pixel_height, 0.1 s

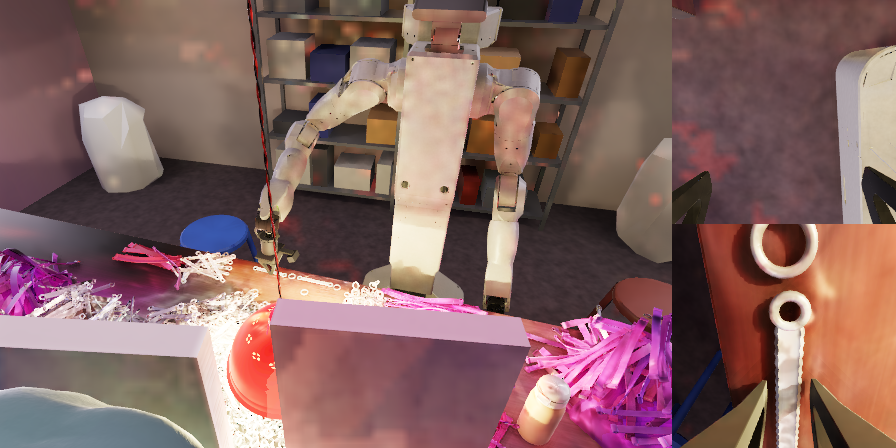R -233 972 1123, -1 100 0, -33 0 -94, 26. L 599 1306 1026, 3 98 -19, -92 10 38, 89. Base. Camera 986, 0 57 82, 100 0 0

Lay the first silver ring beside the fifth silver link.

R272270014500500500501 B500500500
